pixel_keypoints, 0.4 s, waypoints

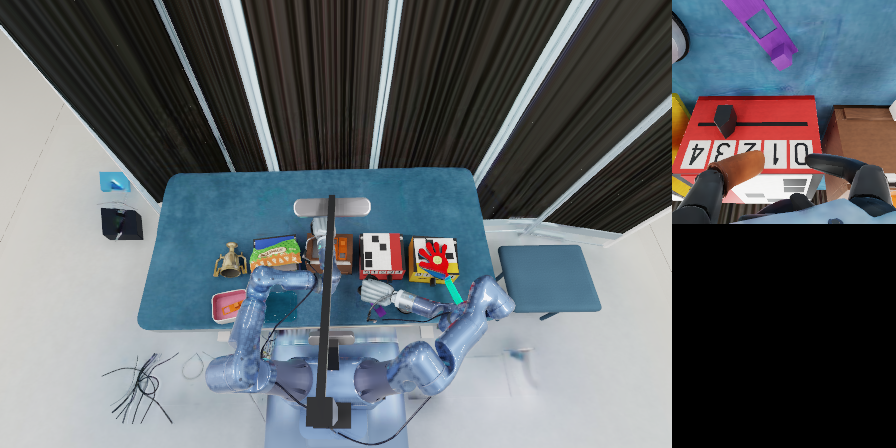R 132 220 1306, 4 -13 99, -100 -2 3, 31, tips 3 100 112, -8 127 135, -13 79 74, -29 84 66, -47 88 59. L -42 52 1380, 1 47 88, 4 -88 47, 24, tips -2 102 112, 15 127 134, 23 76 91, 36 81 75, 55 88 71. Camera 1383, -2 -46 -89

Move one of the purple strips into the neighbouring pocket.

R539607500546591500528591500t500500500i500500500 L488499502489518498489524506t499502496i500495499
